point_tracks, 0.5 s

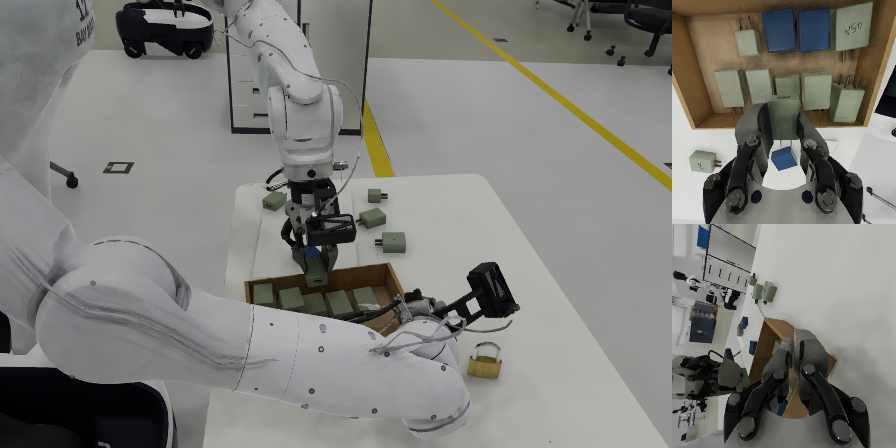R 133 123 789, 18 -18 97, 44 90 8, 0. L -33 69 841, 6 95 30, -98 12 -18, 31. Camera 612, 0 -83 -55
0: (423.7, 336.5, 0.673)
1: (422.1, 300.0, 0.789)
2: (427.7, 311.8, 0.790)
10: (309.6, 194.2, 0.806)
11: (299.2, 269.2, 0.837)
12: (330.8, 265.0, 0.846)

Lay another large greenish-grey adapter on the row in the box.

0: (420.3, 340.6, 0.675)
1: (418.4, 304.7, 0.791)
2: (423.9, 316.5, 0.793)
10: (313.1, 199.5, 0.795)
11: (306.8, 274.8, 0.826)
12: (329.7, 271.9, 0.833)
